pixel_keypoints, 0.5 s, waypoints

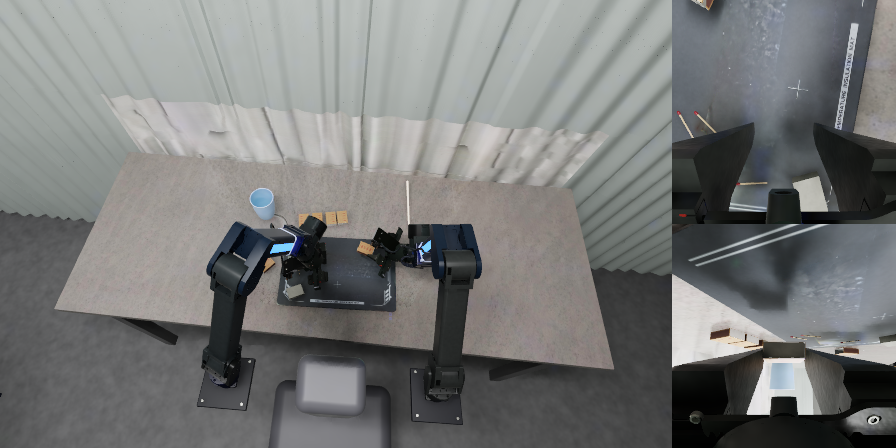R 116 87 1200, -72 -1 69, -42 80 -43, 36. L -34 142 1145, 33 44 83, 8 87 -49, 50. Camera 1161, 0 -48 -88

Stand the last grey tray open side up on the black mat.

R556534515536512521526525529 L443578504462610509455575510
